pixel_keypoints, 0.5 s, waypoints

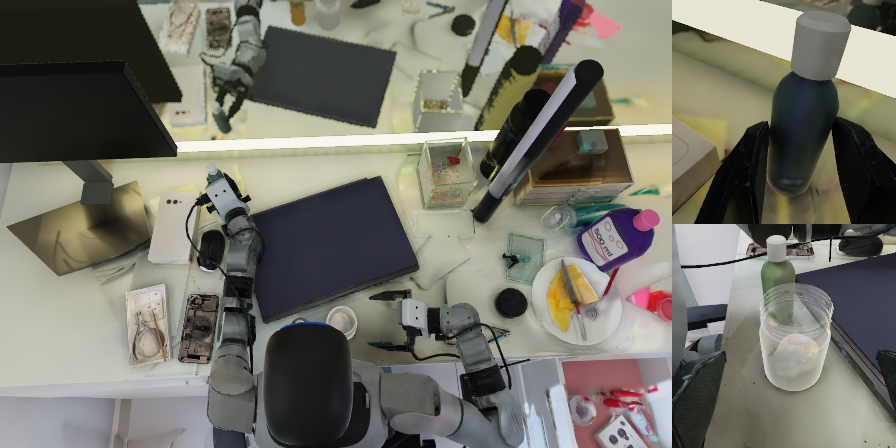R 73 189 932, -95 6 31, 6 -93 37, 82. L -268 -97 1087, -46 -73 51, 87 -49 9, 32. Camera 1036, -1 -36 -93

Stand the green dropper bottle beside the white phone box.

R599644500536686499538604501 L401490493386429489378434492
